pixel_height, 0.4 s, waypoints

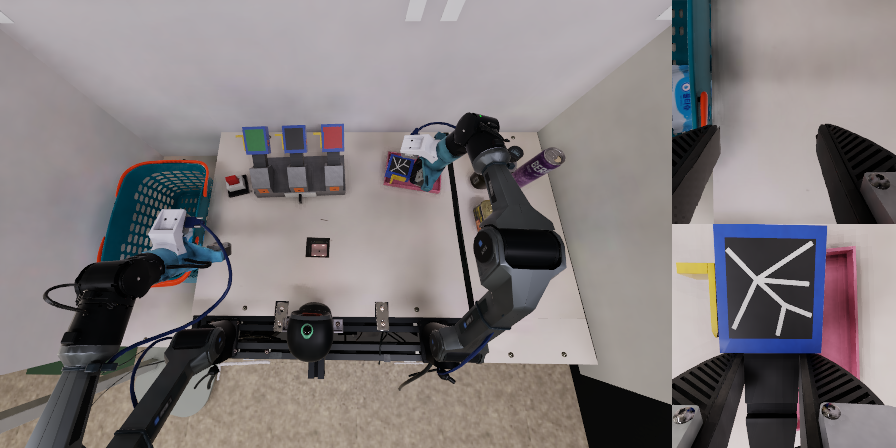R 236 636 346, -17 98 13, 31 -7 95, 36. L -322 577 108, 0 93 38, 100 0 -1, 68. Camera 698, -1 96 28, 100 1 0

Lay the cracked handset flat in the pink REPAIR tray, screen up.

R422165063506489502464 L208247120500501500499
